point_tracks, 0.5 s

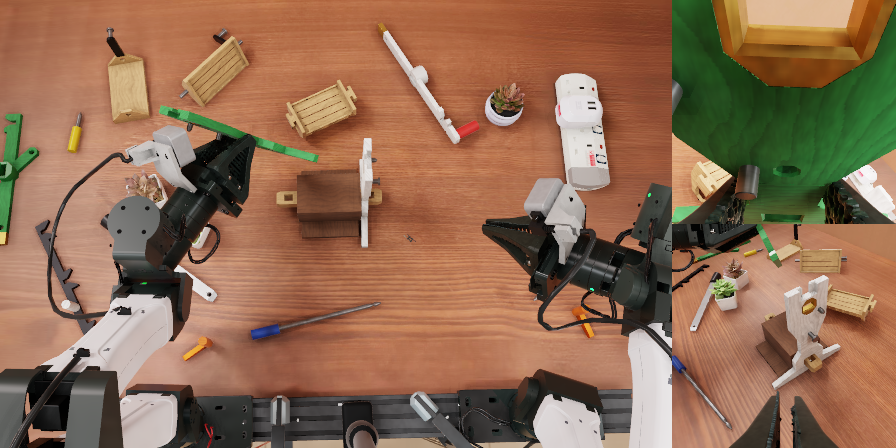R 188 7 670, -77 -32 55, 54 -78 31, 7. L -128 -106 745, 52 -80 28, 72 25 -64, 34. Camera 880, -1 -30 -95
0: (597.4, 265.9, 0.605)
1: (488.7, 238.3, 0.666)
2: (498.9, 220.9, 0.675)
10: (184.4, 216.2, 0.711)
11: (251.6, 146.8, 0.727)
12: (226.6, 140.4, 0.762)

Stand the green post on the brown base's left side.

0: (602.2, 266.5, 0.605)
1: (492.8, 239.5, 0.665)
2: (501.9, 221.8, 0.671)
10: (168.5, 203.8, 0.739)
11: (249.7, 163.0, 0.769)
12: (242.3, 155.1, 0.780)
